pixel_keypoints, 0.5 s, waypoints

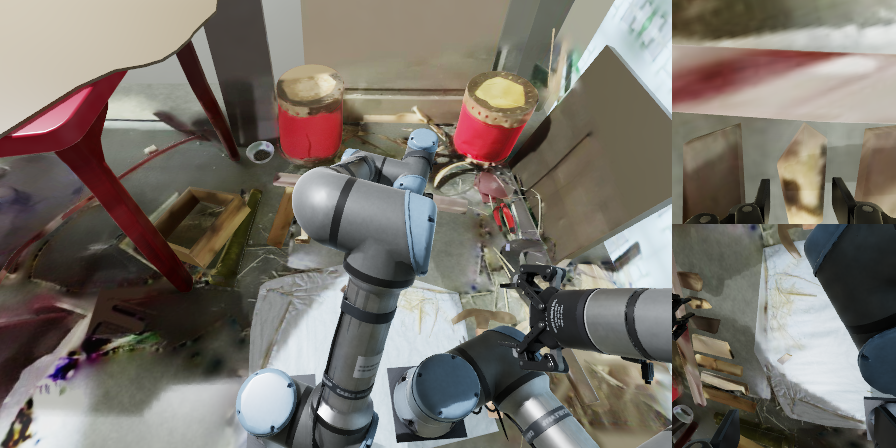R 272 147 581, -30 19 94, -13 96 -24, 88. L 231 -43 1176, 2 55 83, 98 16 -13, 46. Camera 1006, -2 -55 -84

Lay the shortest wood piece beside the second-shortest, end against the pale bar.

R734642497668584499666689498 L577435473580474476563469475
